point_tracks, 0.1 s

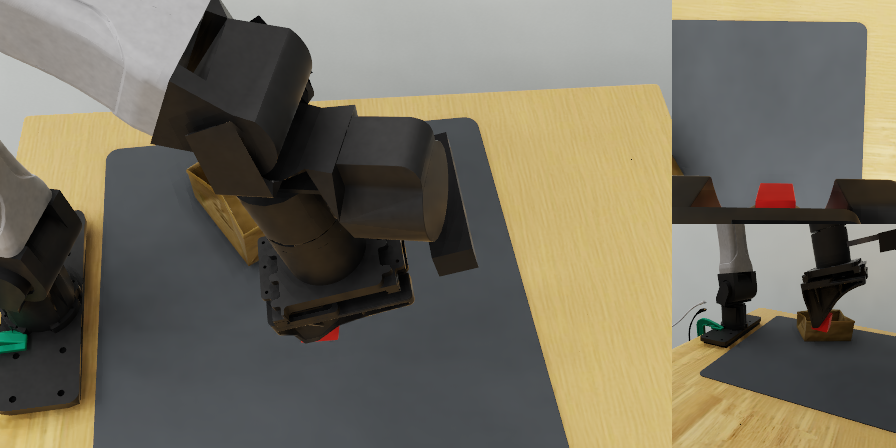R -23 71 650, 28 50 82, 10 83 -54, 27. Camera 683, 0 -56 -83
0: (248.6, 241.5, 0.551)
1: (303.3, 289.0, 0.662)
2: (308.5, 343.0, 0.637)

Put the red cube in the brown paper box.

0: (227.2, 187.1, 0.548)
1: (286.4, 241.4, 0.659)
2: (298.8, 285.5, 0.637)
